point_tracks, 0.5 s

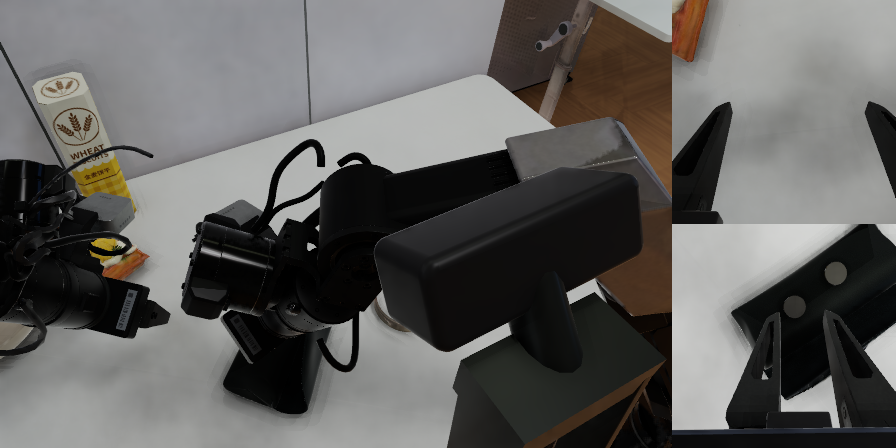R -74 95 542, -36 27 89, 75 -49 45, 28. L -229 92 566, 12 26 96, 97 19 -17, 85. Camera 565, 0 -67 -74
0: (299.2, 299.3, 0.435)
1: (246.4, 328.5, 0.532)
2: (283.6, 302.1, 0.553)
10: (55.7, 294.5, 0.451)
11: (169.7, 319.2, 0.557)
12: (83.5, 298.0, 0.575)

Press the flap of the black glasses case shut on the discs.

0: (300.8, 298.4, 0.432)
1: (246.8, 327.0, 0.528)
2: (283.9, 300.8, 0.550)
10: (55.8, 294.5, 0.451)
11: (169.6, 319.1, 0.557)
12: (83.6, 298.0, 0.575)
